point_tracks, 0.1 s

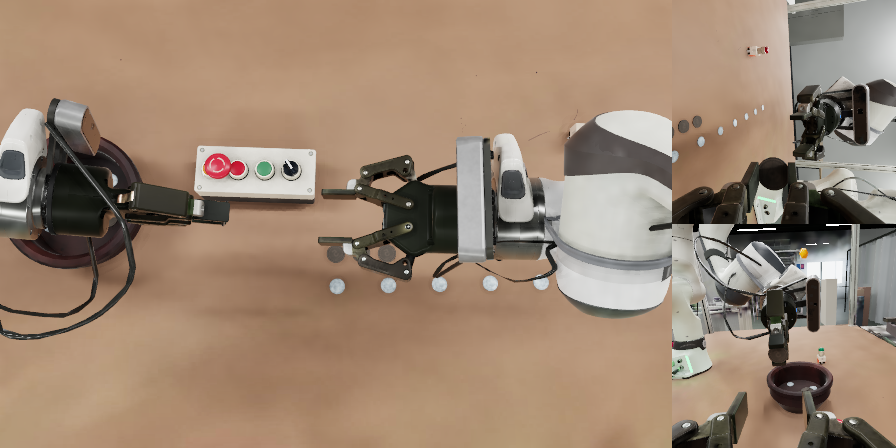R -8 -8 640, -99 -2 14, 5 -98 20, 50. L -133 -12 638, 96 9 25, 26 -12 -96, 28. Camera 892, 2 -18 -98
0: (437.7, 219.2, 0.623)
1: (327.4, 247.8, 0.633)
2: (330.8, 186.7, 0.648)
10: (102.3, 202.6, 0.608)
11: (218.0, 210.2, 0.615)
12: (215.5, 216.2, 0.661)

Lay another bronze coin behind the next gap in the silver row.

0: (408.7, 214.6, 0.635)
1: (299.2, 238.7, 0.639)
2: (304.7, 177.9, 0.651)
10: (137.0, 202.9, 0.632)
11: (246.3, 203.9, 0.638)
12: (246.7, 207.4, 0.657)
